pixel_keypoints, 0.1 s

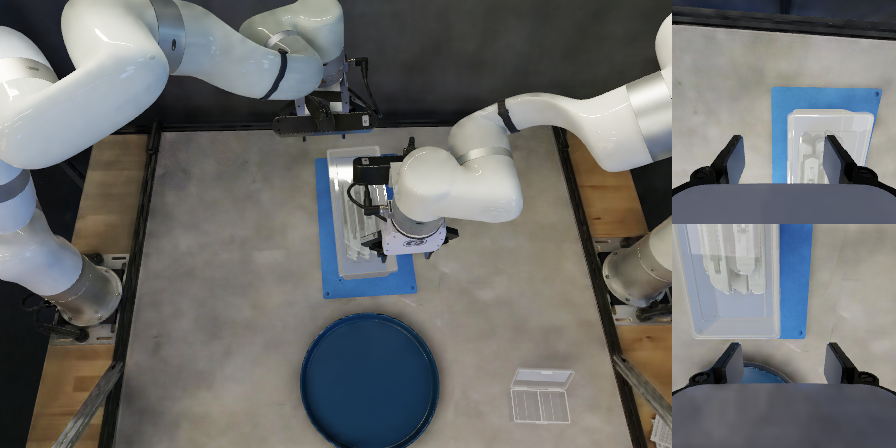R 122 50 899, 1 40 92, 100 -8 3, 70. L -25 -182 1012, 1 46 89, 100 -8 3, 70. Camera 978, -1 -43 -90

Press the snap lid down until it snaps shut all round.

R584500494548544495601536495 L480300494503359494461364495
